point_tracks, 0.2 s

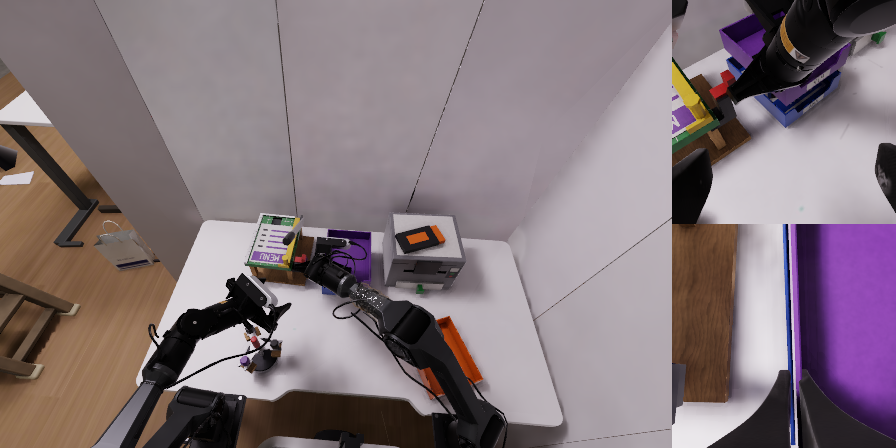R -36 139 996, 1 14 99, 100 7 -2, 3. L -152 171 781, 57 -13 81, 72 55 -42, 90. Camera 972, 2 -62 -79
0: (322.1, 268.6, 0.877)
1: (320.6, 268.4, 0.996)
2: (327.9, 268.9, 0.995)
10: (232.5, 311.4, 0.684)
11: (288.4, 309.0, 0.759)
12: (259.7, 279.9, 0.804)

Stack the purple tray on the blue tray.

0: (322.4, 269.1, 0.878)
1: (321.1, 268.6, 0.997)
2: (327.5, 269.0, 0.997)
10: (232.6, 311.5, 0.684)
11: (288.4, 309.1, 0.759)
12: (259.7, 279.9, 0.804)
